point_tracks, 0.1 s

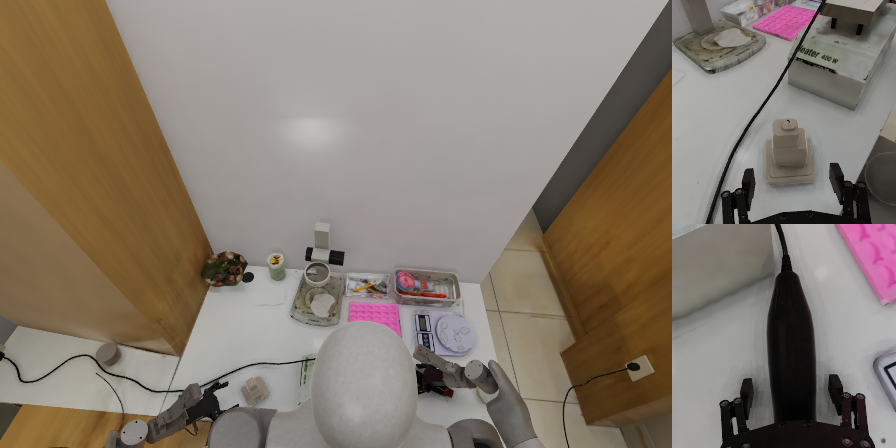R 275 518 1137, -54 35 77, 43 -67 60, 71. L -325 522 1017, 72 -7 69, 58 62 -53, 70. Camera 1223, 2 -66 -75
0: (445.1, 377.2, 1.045)
1: (413.3, 390.1, 1.110)
2: (420.9, 364.7, 1.164)
10: (188.2, 415.2, 0.934)
11: (235.0, 410.2, 0.993)
12: (222.8, 383.6, 1.041)

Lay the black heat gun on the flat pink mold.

0: (443.4, 377.0, 1.053)
1: (411.9, 389.0, 1.119)
2: (419.4, 364.8, 1.171)
10: (183.3, 414.5, 0.912)
11: (231.4, 409.8, 0.971)
12: (219.3, 382.3, 1.019)
